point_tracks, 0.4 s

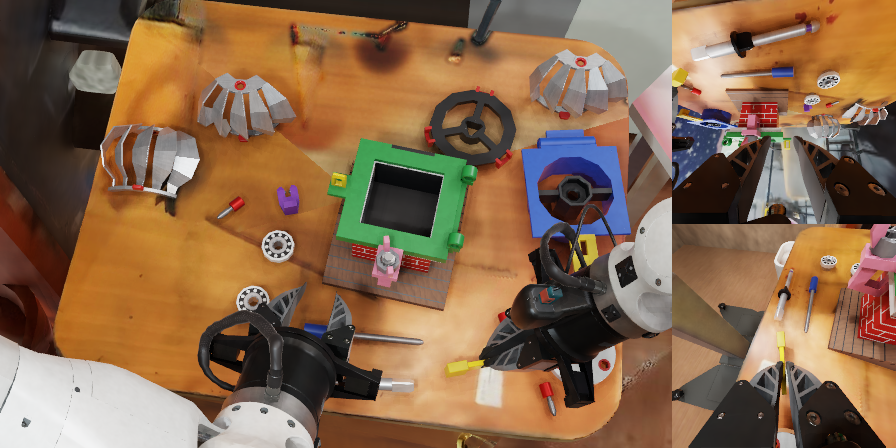R 157 131 911, -57 44 70, -14 -89 44, 5. L -16 66 851, 19 -53 82, -97 -22 8, 29. Camera 924, 0 -39 -92
0: (592.5, 313.4, 0.828)
1: (501.0, 371.8, 0.906)
2: (495.4, 346.9, 0.917)
10: (287.2, 387.3, 0.752)
11: (291.4, 291.1, 0.853)
12: (344.6, 303.6, 0.849)

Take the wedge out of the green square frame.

0: (595.3, 313.6, 0.829)
1: (503.1, 368.5, 0.909)
2: (498.7, 348.9, 0.918)
10: (287.0, 387.2, 0.752)
11: (291.1, 290.9, 0.853)
12: (344.8, 303.6, 0.849)
